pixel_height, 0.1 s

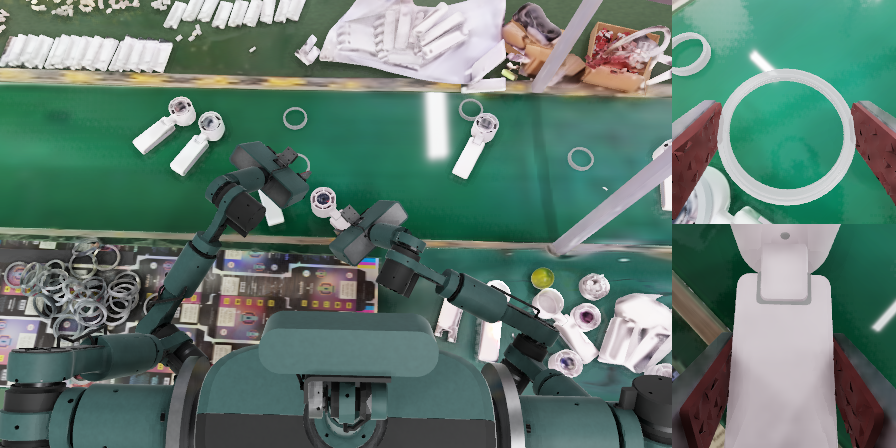R 19 1146 434, -38 82 42, 73 -1 68, 36. L -93 1101 558, 42 73 54, 73 8 -68, 55. Camera 1197, 0 93 36, 100 0 0

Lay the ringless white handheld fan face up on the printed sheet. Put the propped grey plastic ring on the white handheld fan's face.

R345230051500492500484 L294172095499503500489
